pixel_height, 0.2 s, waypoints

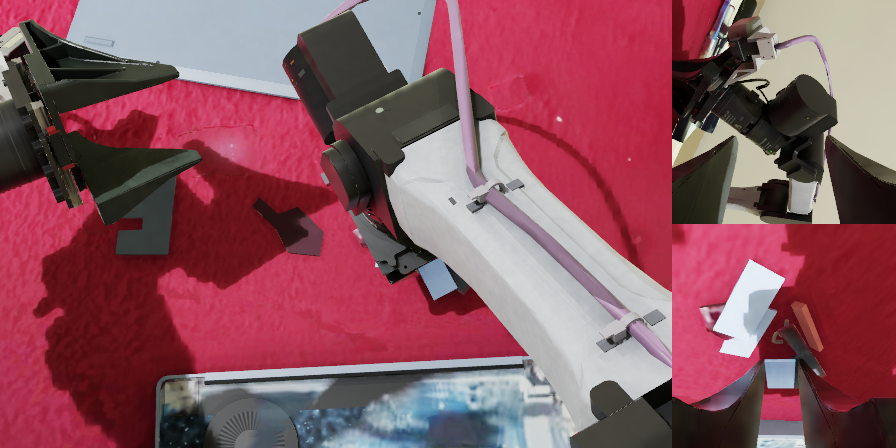R 56 688 231, 9 97 22, 89 -18 43, 24. L -126 543 281, 88 14 45, -11 -87 48, 65. Camera 702, -2 94 35, 100 2 0

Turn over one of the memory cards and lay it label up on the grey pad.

R425252013499500501484 L168116159500500500501
